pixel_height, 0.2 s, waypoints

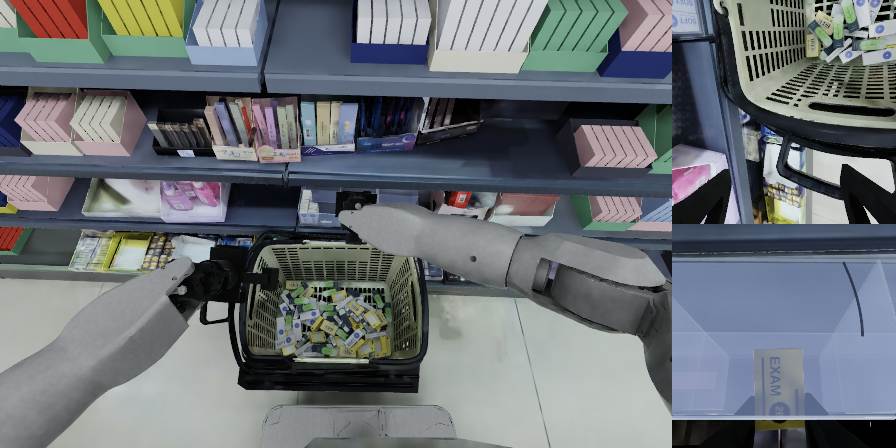R 57 767 519, 5 74 67, -100 0 8, 29. L -205 681 273, 9 90 43, -7 44 -90, 67. Base. Camera 1260, 0 87 50, 100 0 0

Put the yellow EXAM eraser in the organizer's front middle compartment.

R356201488499500501490 L241272579500500500501
